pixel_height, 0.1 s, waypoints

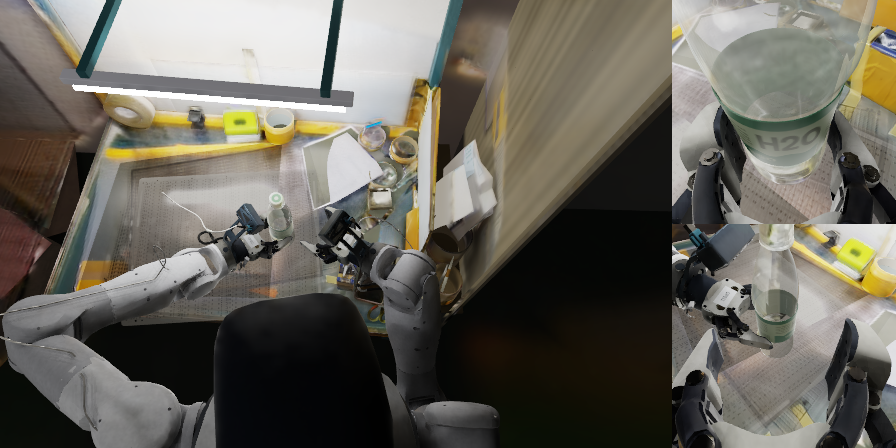R -53 932 409, -81 20 55, 56 -1 83, 83. L -139 1050 460, 79 24 57, 58 2 -81, 65. Camera 1160, 0 91 41, 100 0 0

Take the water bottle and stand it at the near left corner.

R314228228500501501501 L222212114504471514484
